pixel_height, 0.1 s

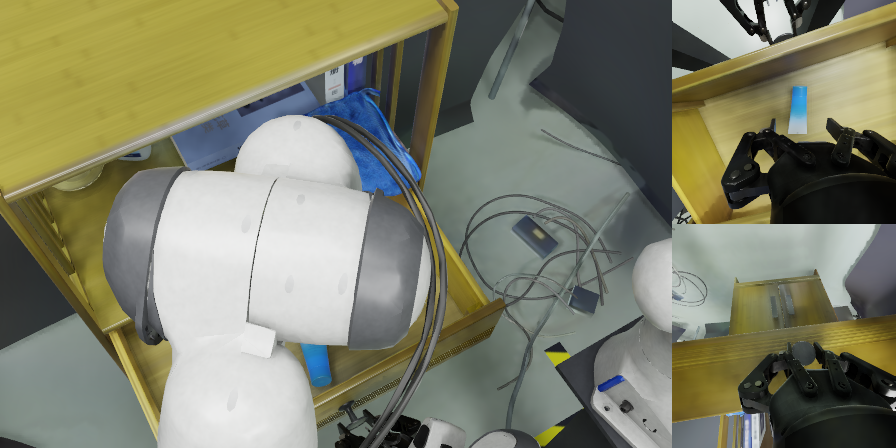R 31 1138 298, -44 67 60, -87 -13 -48, 42. L -28 1080 435, 3 99 -14, -98 0 -21, 87. Camera 1197, 0 87 50, 100 0 0

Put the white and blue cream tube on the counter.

R355421063501500501460 L318332103500500500493
